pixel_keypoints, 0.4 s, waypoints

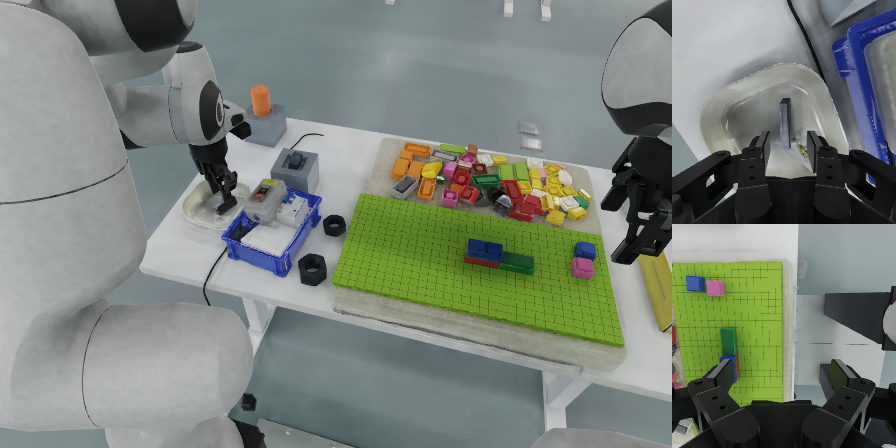R 358 9 551, -1 66 75, -26 72 -64, 85. L -259 -76 964, 0 67 74, 74 50 -45, 34. Camera 679, 0 -68 -74

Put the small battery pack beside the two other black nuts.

L377385511395456512381443508
